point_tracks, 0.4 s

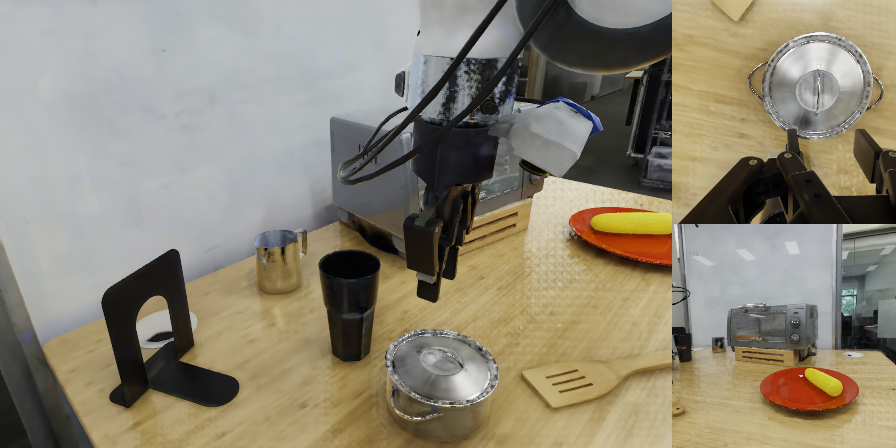R 105 57 453, 1 90 43, -55 37 -75, 45. Camera 396, -2 -91 -41
0: (450.8, 167.2, 0.401)
1: (449.4, 265.3, 0.478)
2: (426.0, 294.5, 0.429)

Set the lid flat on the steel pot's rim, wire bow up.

0: (458.1, 165.3, 0.395)
1: (457.9, 267.1, 0.468)
2: (435.1, 296.3, 0.419)
